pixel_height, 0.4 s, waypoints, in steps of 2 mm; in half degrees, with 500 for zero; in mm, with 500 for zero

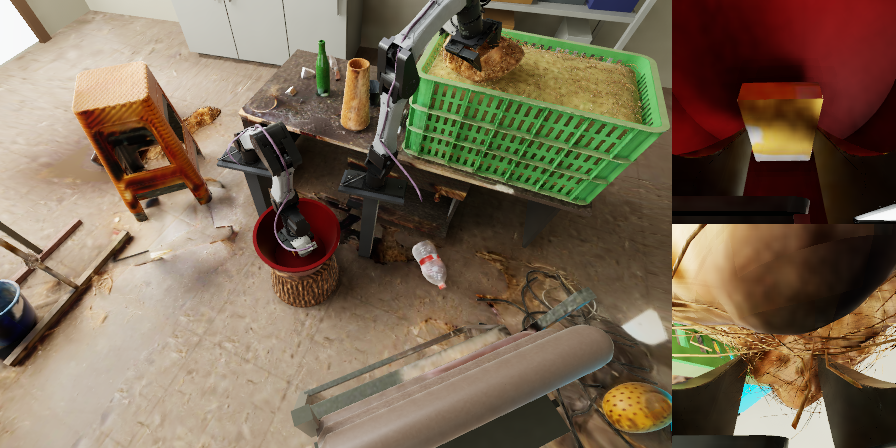R 425 511 933, 45 85 25, 64 -51 57, 66. L -167 1091 671, 13 97 -20, -83 0 -55, 56. Camera 1318, -1 82 57, 100 1 0

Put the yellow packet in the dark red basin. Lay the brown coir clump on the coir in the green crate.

R485058404500500500493 L295242113500500500488
